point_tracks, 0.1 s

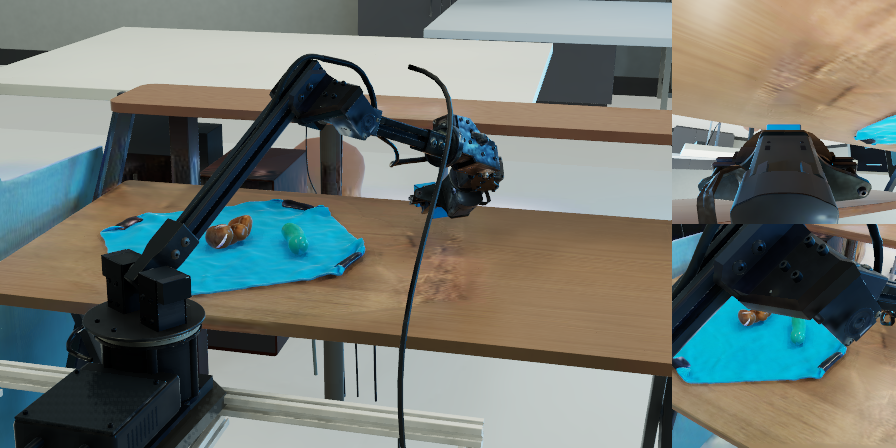R 133 -29 1355, -23 30 93, -95 14 -28, 30. Camera 453, 0 -95 -32
0: (471.8, 169.0, 1.244)
1: (457.4, 199.2, 1.362)
2: (421.5, 204.4, 1.348)

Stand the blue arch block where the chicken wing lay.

0: (473.1, 187.1, 1.246)
1: (452.7, 214.9, 1.362)
2: (429.8, 217.3, 1.354)
